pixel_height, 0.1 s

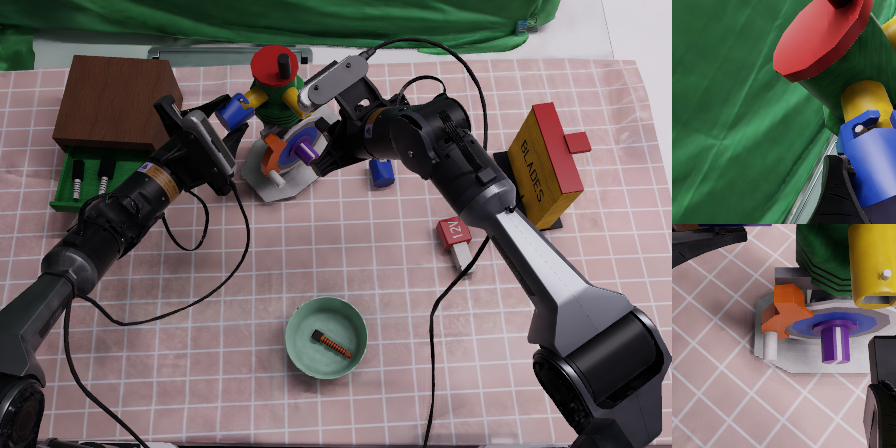R 8 691 402, -40 80 44, 74 0 67, 13. L -133 700 434, 53 24 81, 47 71 -52, 35. Camera 912, 1 93 37, 100 -1 0

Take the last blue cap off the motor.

R330130221500501500487 L230116212500500500465
